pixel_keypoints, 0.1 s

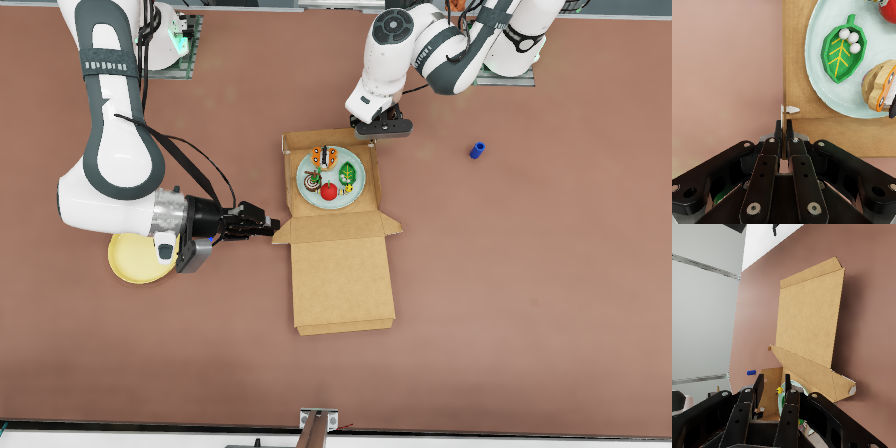R -134 7 770, 83 13 53, -54 40 74, 30. L 97 -228 965, 0 31 95, -100 7 -2, 6. Camera 927, 0 -32 -95

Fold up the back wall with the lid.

R385521565445522559437533552 L542327500533369500541368500
